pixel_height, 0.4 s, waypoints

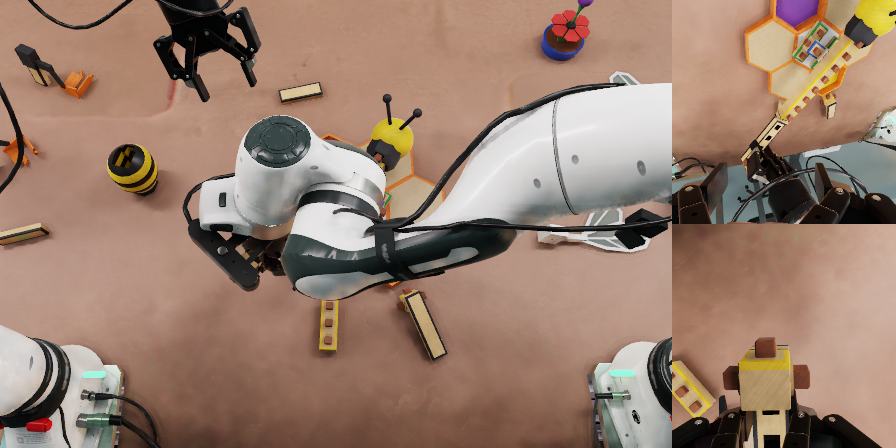R -141 854 266, -22 97 -7, -73 -11 67, 32. L -169 682 474, 31 77 -56, 95 -30 12, 76. Camera 1042, -1 93 36, 100 2 0

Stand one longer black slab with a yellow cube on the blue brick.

R278223235495532511468 L236094356494491496476
